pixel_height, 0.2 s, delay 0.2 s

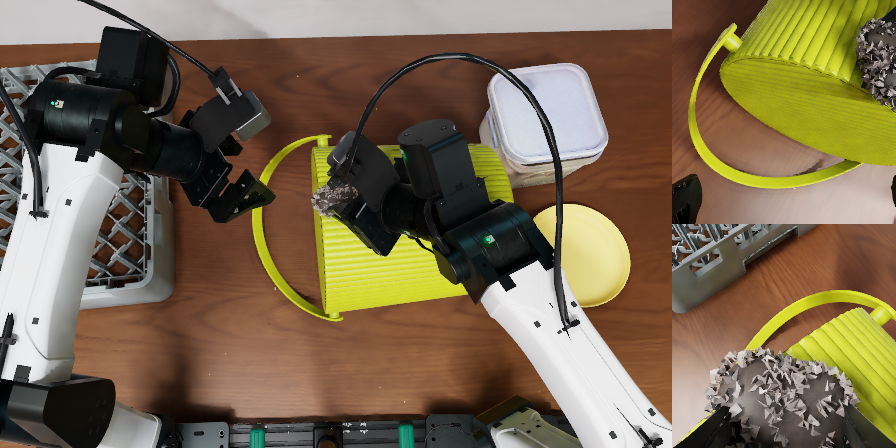R 11 618 241, -64 67 38, 55 4 83, 44. L -110 596 268, 60 79 13, 51 -25 -82, 91. Camera 885, 0 95 32, 100 0 0

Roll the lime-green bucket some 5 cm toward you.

R343197264499502499493 L250173290
